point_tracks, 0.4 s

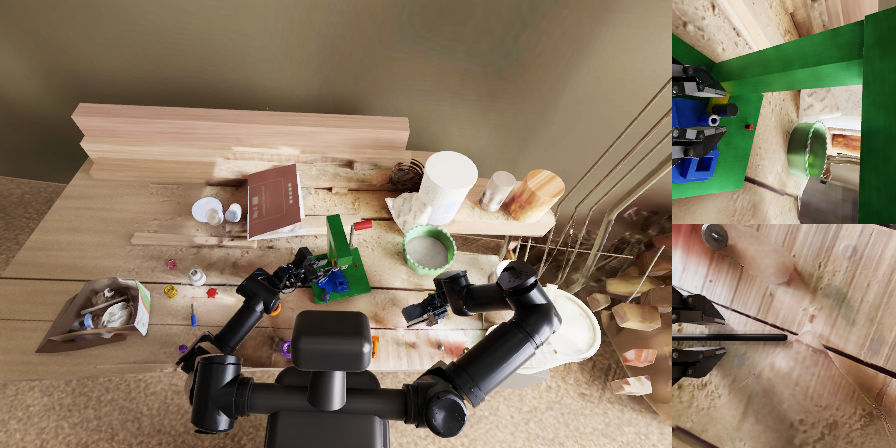R 333 343 1295, -3 57 82, -36 -77 52, 24. L -36 157 1331, 75 -14 65, 54 70 -46, 32. Camera 1276, 2 -56 -83
0: (436.6, 306.3, 1.196)
1: (431.0, 324.4, 1.284)
2: (424.9, 313.2, 1.307)
10: (300.1, 273.6, 1.253)
11: (330.0, 271.5, 1.319)
12: (322.6, 260.8, 1.343)

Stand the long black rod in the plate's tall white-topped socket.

0: (437.2, 304.9, 1.189)
1: (429.6, 320.0, 1.283)
2: (426.8, 314.9, 1.293)
10: (298.0, 276.2, 1.241)
11: (328.0, 272.6, 1.308)
12: (320.0, 262.0, 1.332)
